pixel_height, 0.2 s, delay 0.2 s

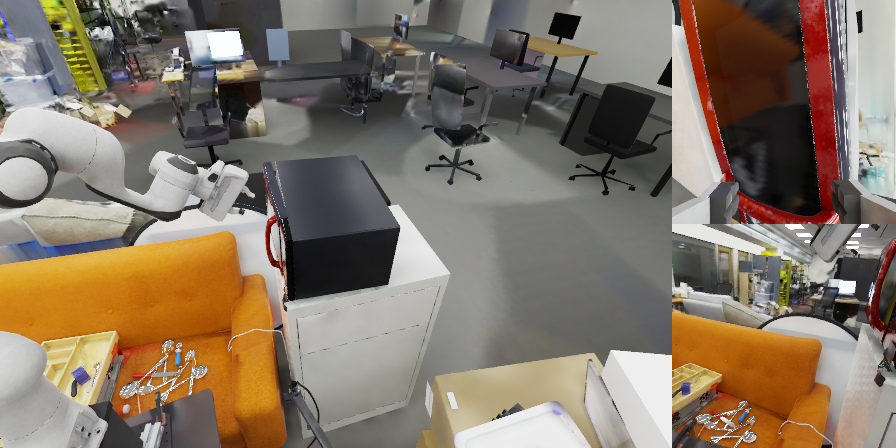R -292 622 893, 82 57 5, 57 -82 3, 59. Camera 891, 0 62 79, 100 0 0

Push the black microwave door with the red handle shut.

R228200301501501501519
